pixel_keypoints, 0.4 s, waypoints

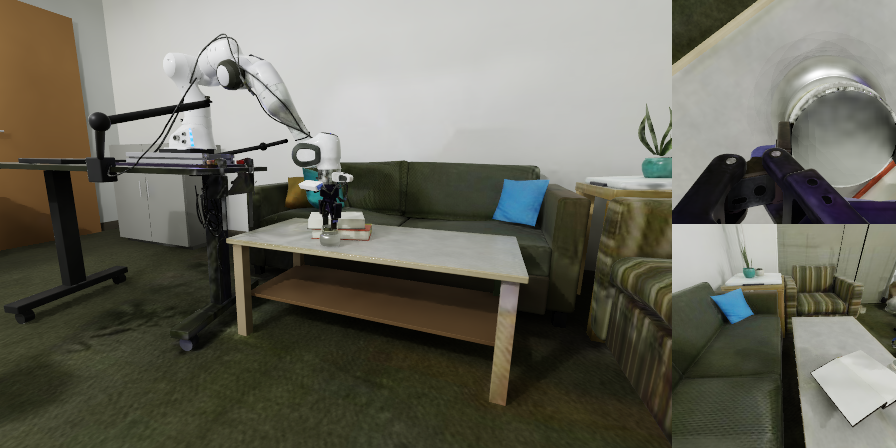R -25 8 1280, -1 98 19, -50 -17 85, 62. Camera 329, 0 -98 -19

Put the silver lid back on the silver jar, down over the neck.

R494463502497511515491507489
